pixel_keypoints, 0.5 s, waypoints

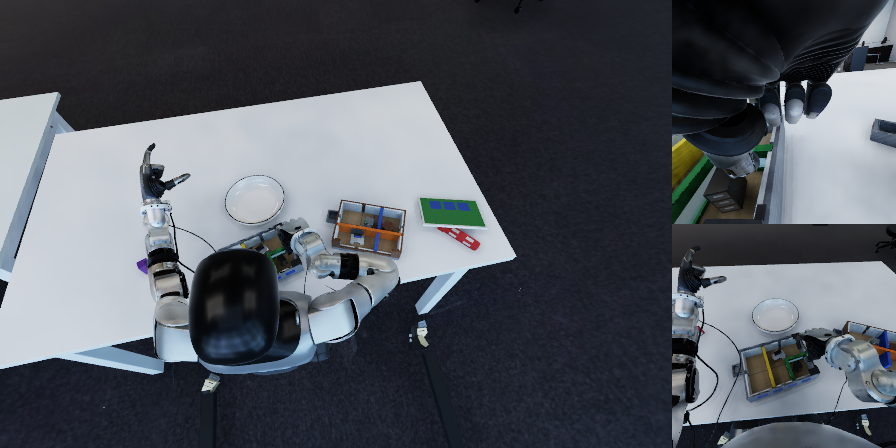R -137 57 865, -22 59 78, 45 77 -45, 28, tips -12 -77 134, -12 -117 132, 0 -81 80, 14 -82 76, 29 -85 72. L -429 -159 826, 60 -68 43, -71 -70 -12, 88, tips -18 37 135, -21 148 127, 0 80 79, 14 84 74, 31 84 74. Camera 831, 0 -50 -87

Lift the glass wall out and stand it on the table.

R456496515449531505453540519t503492496i502510497m500500500 L297453500
